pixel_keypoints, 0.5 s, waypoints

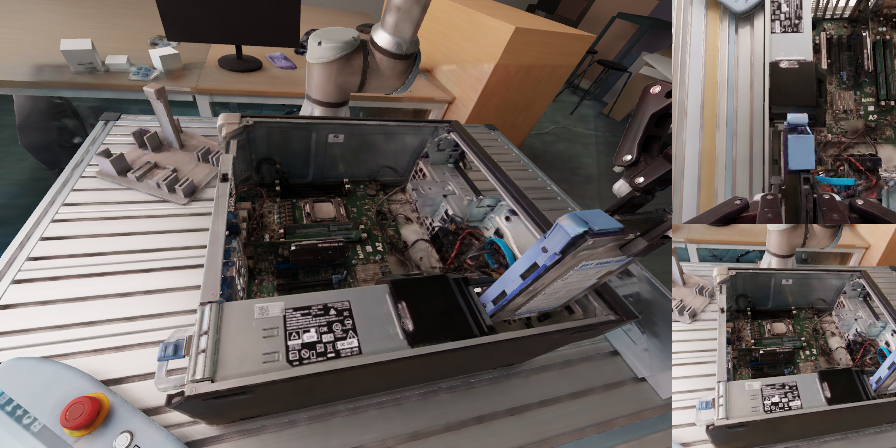R 226 4 206, -24 67 70, -18 -74 65, 22. Camera 410, 13 -65 -75

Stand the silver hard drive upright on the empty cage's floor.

R870426862735588768720561687
